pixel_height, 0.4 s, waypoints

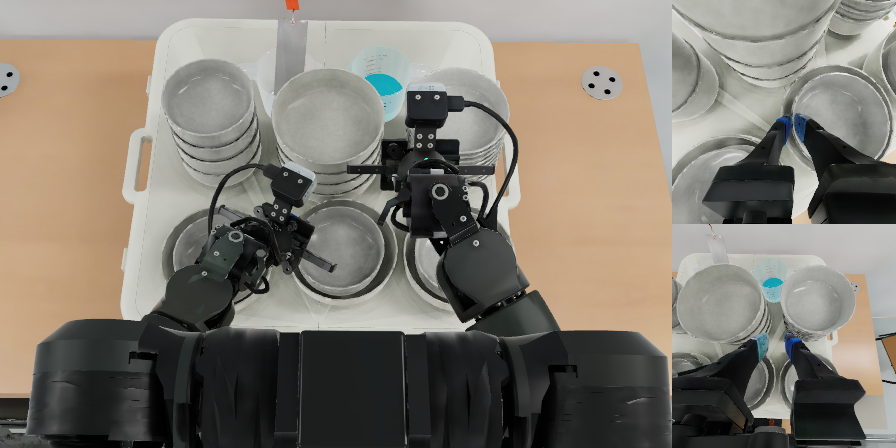R 100 801 472, -1 69 72, 100 1 1, 19. L -39 919 420, 35 76 55, 86 -3 -51, 4. Camera 981, 1 91 42, 100 -1 0

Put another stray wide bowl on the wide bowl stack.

R407159166498488499501 L292202129500500500496
